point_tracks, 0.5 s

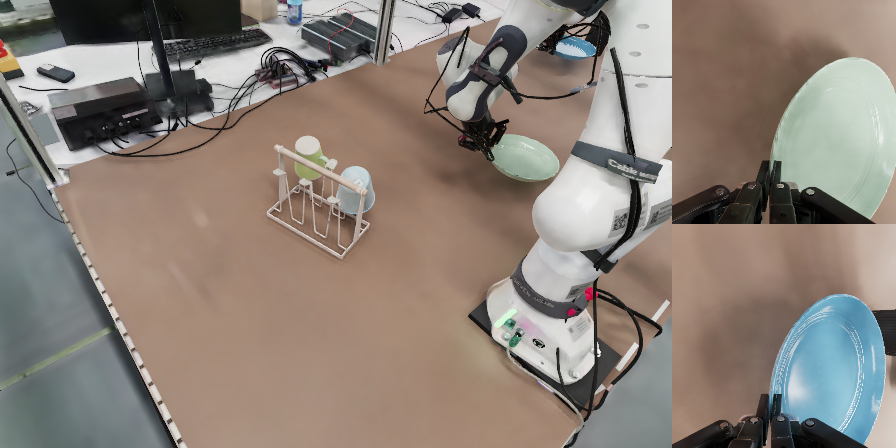R 853 -685 1629, 50 36 79, 77 -61 -20, 6. L 431 -199 1165, 49 61 62, 86 -26 -43, 5. Camera 762, 7 -67 -74
0: (549.8, 27.8, 1.534)
1: (549.7, 52.6, 1.631)
2: (555.3, 48.1, 1.626)
10: (476.6, 120.8, 1.091)
11: (493.2, 151.9, 1.160)
12: (484.1, 154.9, 1.171)

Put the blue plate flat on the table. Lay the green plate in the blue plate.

0: (553.0, 22.4, 1.520)
1: (553.4, 47.1, 1.616)
2: (557.9, 43.5, 1.612)
10: (486.9, 133.6, 0.999)
11: (503.4, 167.1, 1.069)
12: (495.4, 169.6, 1.077)
